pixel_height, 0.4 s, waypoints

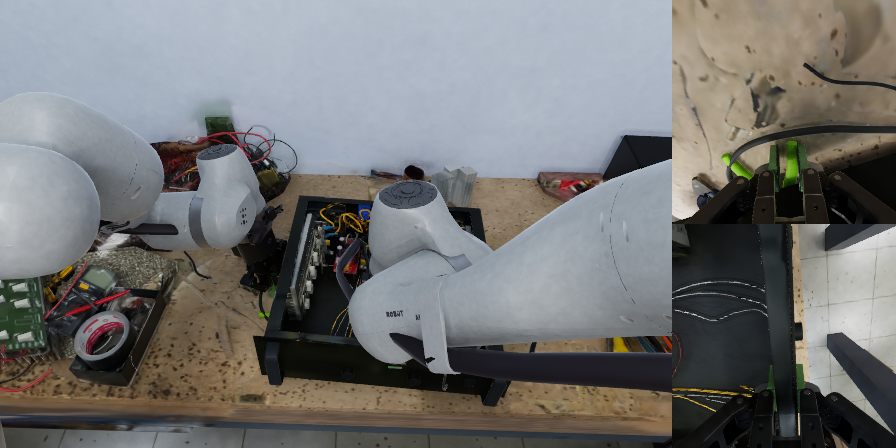R 86 718 372, 3 100 -9, -13 -8 -99, 18. L -144 818 584, 18 98 -11, 48 1 88, 20. Camera 833, -1 73 68, 100 2 0

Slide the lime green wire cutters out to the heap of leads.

R394342142501500503482 L275285016501500500480
